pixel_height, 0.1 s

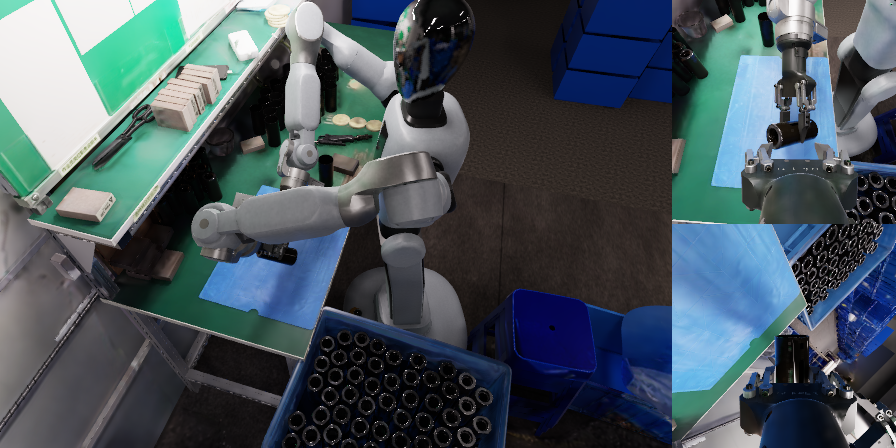R -162 937 665, -21 50 -84, 55 -65 -52, 47. L -175 861 630, 12 86 49, 97 0 -25, 65. Camera 1093, 0 77 64, 100 0 0

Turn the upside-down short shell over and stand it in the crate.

R276255156511475543484 L268249232500500500501
